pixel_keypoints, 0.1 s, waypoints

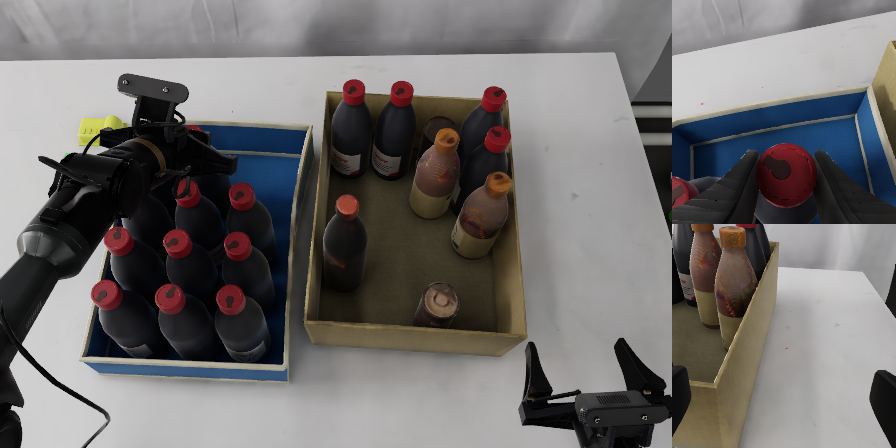R 283 152 711, -4 -74 67, 100 -5 1, 100. L -187 -111 782, 17 -34 93, 97 23 -9, 30. Camera 865, 1 -46 -89

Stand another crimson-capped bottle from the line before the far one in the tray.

R775844500687697500792689500 L319418528367389526353384523
